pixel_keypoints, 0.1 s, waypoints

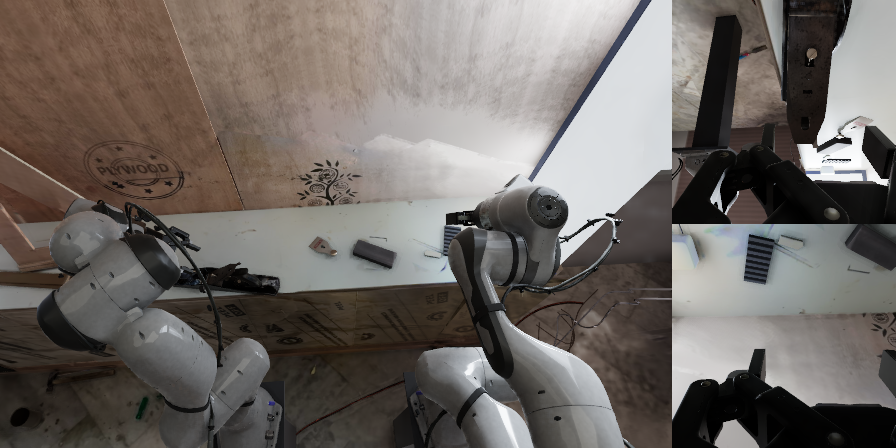R 331 -11 986, -4 4 100, -100 3 -4, 89. L -427 110 1198, 72 42 55, 11 -85 52, 73. Camera 1229, -2 -52 -85

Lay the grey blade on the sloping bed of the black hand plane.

done
